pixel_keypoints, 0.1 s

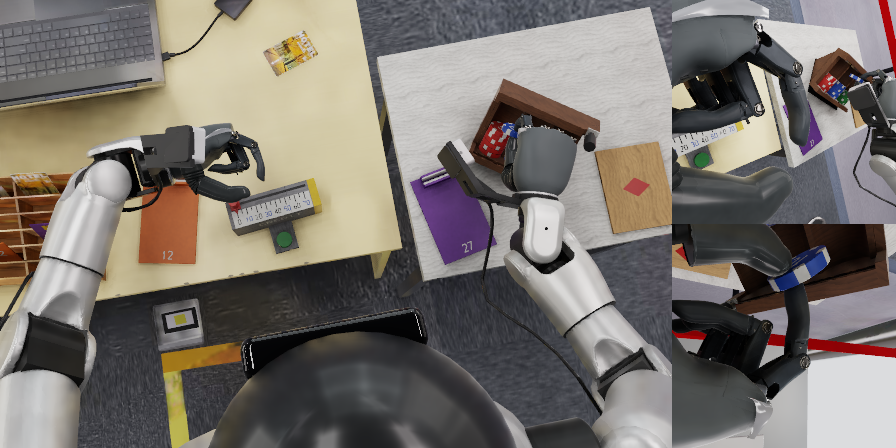R 278 -140 1156, 5 -50 86, 24 -83 -50, 6, tips 49 120 92, 41 130 117, 16 103 60, 2 115 66, -20 114 63. L -110 -53 979, 72 68 9, -67 73 -14, 22, tips 57 -119 103, 45 -146 109, 21 -111 51, 1 -118 56, -19 -119 55. Camera 1260, 0 -16 -99

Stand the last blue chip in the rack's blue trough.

R703425519690390518696374522t500500500i500499500r500500500 L350347502405461501429423502i500501500
